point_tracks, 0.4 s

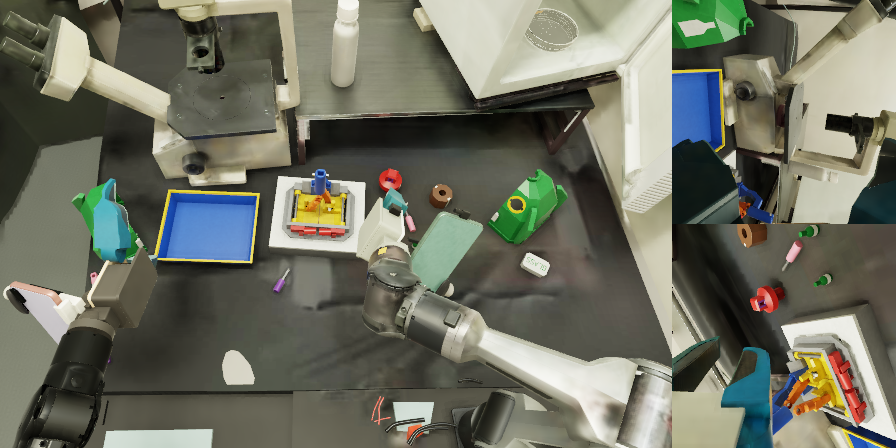R 84 -30 777, 10 -34 94, -48 81 34, 22. L -301 -3 683, -6 -72 69, -4 -69 -72, 24. Camera 846, 5 -45 -89
0: (385.4, 231.2, 0.665)
1: (391.5, 196.5, 0.770)
2: (378.9, 216.4, 0.785)
10: (112.9, 287.2, 0.600)
11: (130.1, 211.5, 0.667)
12: (140.6, 232.0, 0.699)

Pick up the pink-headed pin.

0: (406.0, 221.2, 0.655)
1: (411.8, 197.3, 0.766)
2: (390.6, 209.4, 0.774)
10: (86.0, 303.1, 0.588)
11: (99.6, 239.9, 0.676)
12: (120.3, 259.5, 0.699)
